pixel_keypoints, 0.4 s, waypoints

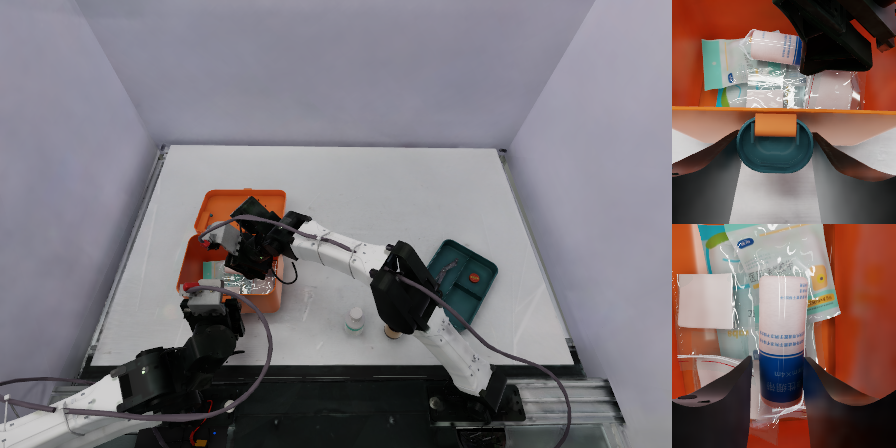R -214 108 861, -66 38 65, 5 -84 54, 33. L -240 176 760, -2 -60 80, 100 -2 1, 49. Camera 839, 2 -56 -83

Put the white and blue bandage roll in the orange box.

R439546502410588493414556500 L375696500395621501384621500
